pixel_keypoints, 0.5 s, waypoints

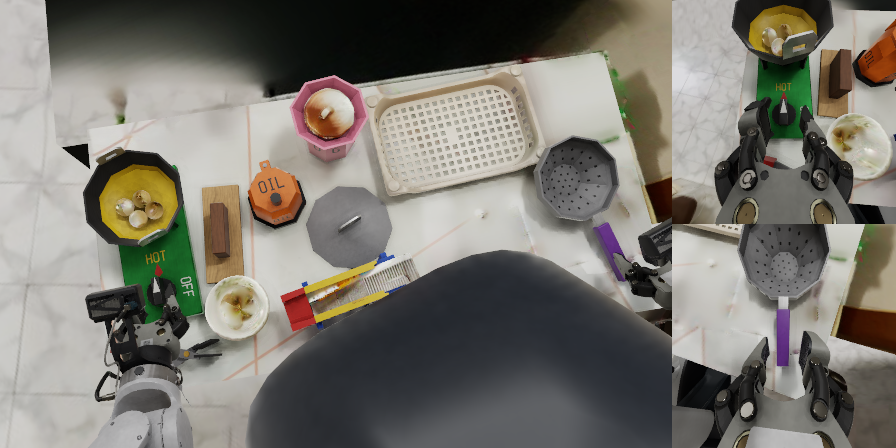R 462 43 960, -34 -48 81, 88 -46 10, 43. L -275 109 928, -18 -66 73, 97 -22 4, 37. Camera 1011, 0 -21 -98

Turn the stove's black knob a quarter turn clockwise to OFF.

R852606500775556500810526501 L317699515340598514301612513
